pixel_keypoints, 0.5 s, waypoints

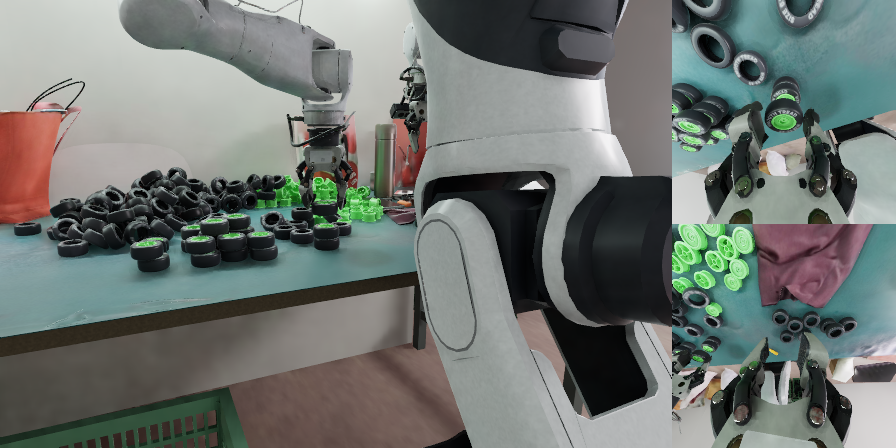R 213 -180 1088, 0 97 23, 97 -5 24, 41. L -22 -38 876, 0 97 23, 99 2 -10, 51. Camera 248, 0 -97 -23

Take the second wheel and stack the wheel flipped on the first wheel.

R590312500577389501598389499 L491387500505481501477480499
